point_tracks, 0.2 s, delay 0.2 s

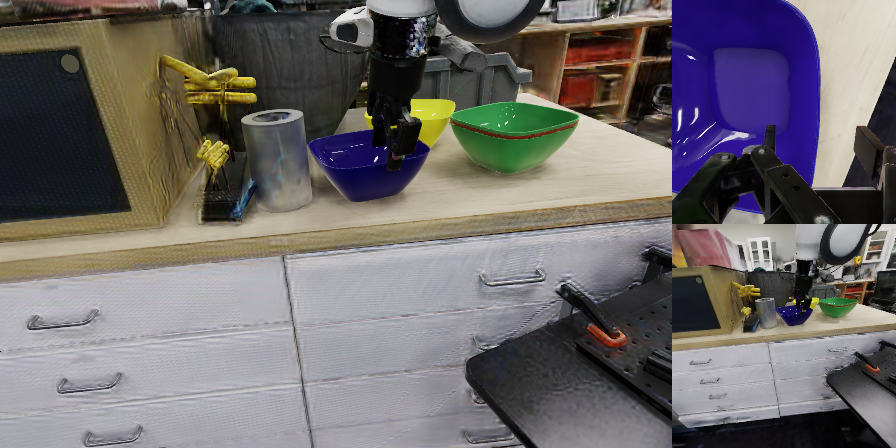R 80 -112 657, -1 70 72, 29 69 -67, 60. Camera 320, -7 -88 -47
0: (395.0, 82.0, 0.571)
1: (377.4, 139.4, 0.683)
2: (396.1, 168.5, 0.630)

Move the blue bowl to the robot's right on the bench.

0: (395.7, 94.3, 0.582)
1: (378.5, 149.5, 0.693)
2: (396.1, 177.4, 0.642)
